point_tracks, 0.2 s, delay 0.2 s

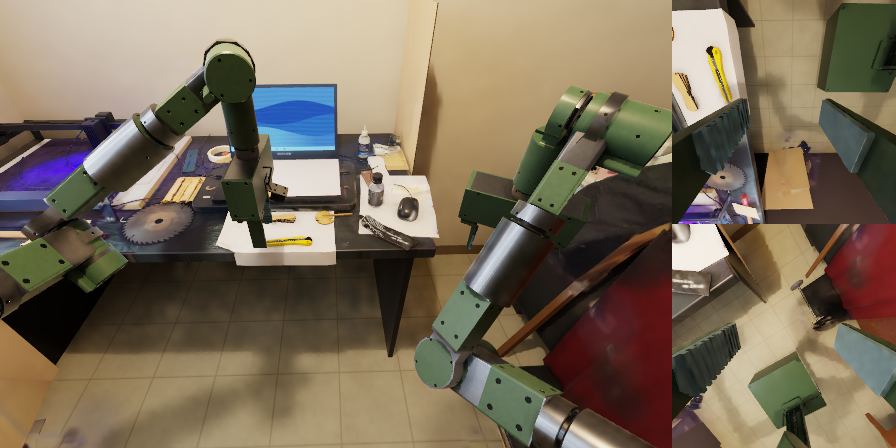R 289 45 572, 14 59 80, 86 32 -39, 86. L -135 9 590, 1 77 64, 1 64 -77, 62. Base. Head 0 40. Camera 558, 0 -77 -64
0: (518.8, 206.6, 0.476)
1: (467.3, 238.9, 0.592)
2: (530.3, 259.7, 0.551)
10: (251.2, 171.8, 0.513)
11: (258.6, 244.0, 0.558)
12: (266.1, 215.1, 0.621)
base: (0.000, 0.000, 0.000)
head: (0.000, 0.697)

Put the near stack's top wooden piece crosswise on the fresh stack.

0: (518.9, 206.7, 0.476)
1: (467.3, 239.0, 0.593)
2: (530.3, 259.8, 0.552)
10: (251.1, 171.8, 0.514)
11: (258.7, 243.8, 0.559)
12: (265.9, 215.3, 0.621)
base: (0.019, 0.003, 0.002)
